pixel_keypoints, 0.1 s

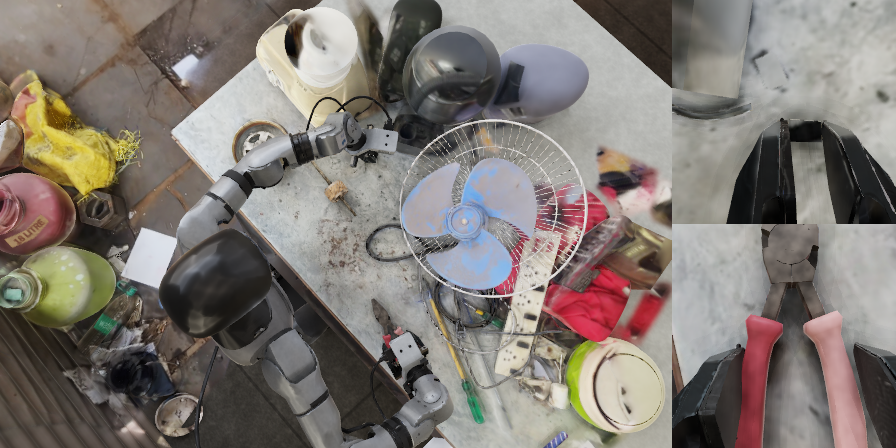R 138 264 891, -27 -39 88, 88 -47 6, 55. L 94 -162 958, 49 21 84, -16 97 -15, 16. Camera 938, -1 -14 -99

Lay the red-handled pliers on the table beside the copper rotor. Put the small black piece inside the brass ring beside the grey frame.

R586736479549686482573666481 L516366481538404484539390482
